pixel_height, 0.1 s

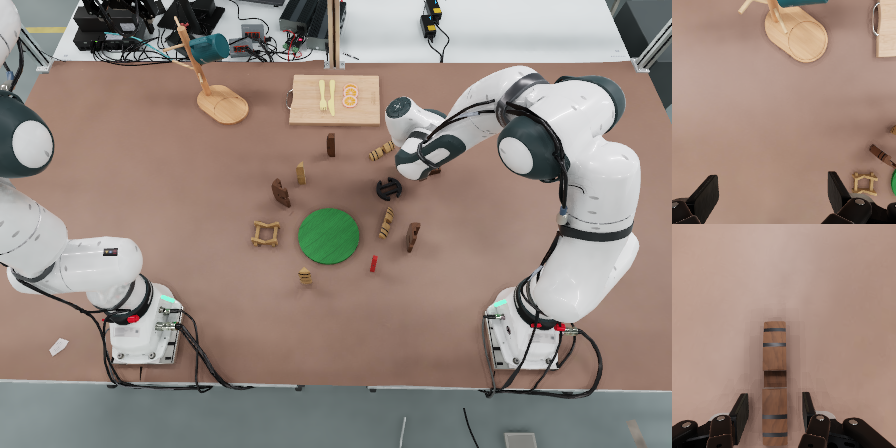R 266 1100 740, 33 94 8, 25 -1 -97, 50. L -487 627 822, -3 100 -4, 100 2 -5, 90. Camera 1123, -1 90 44, 100 1 0

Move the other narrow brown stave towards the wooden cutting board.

R419172022501499499501 L133032496
